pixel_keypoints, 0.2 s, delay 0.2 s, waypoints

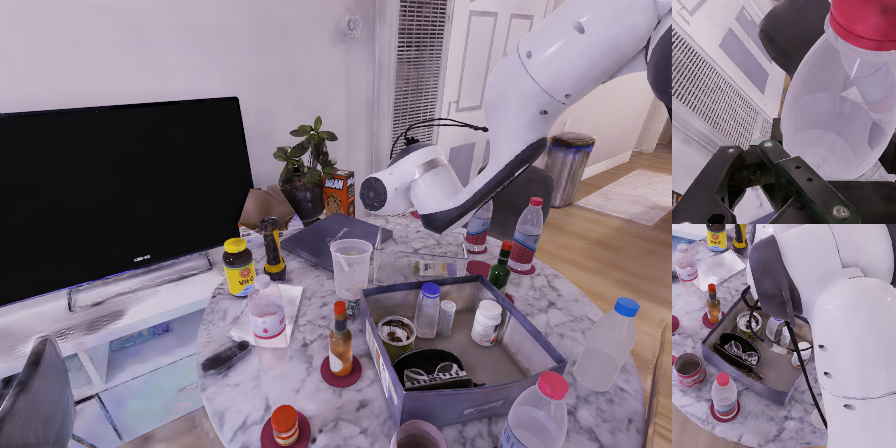R 270 -87 909, 58 -9 81, 55 78 -31, 66. Camera 600, -2 -89 -46

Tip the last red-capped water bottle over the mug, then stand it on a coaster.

R583500361607477346612505371
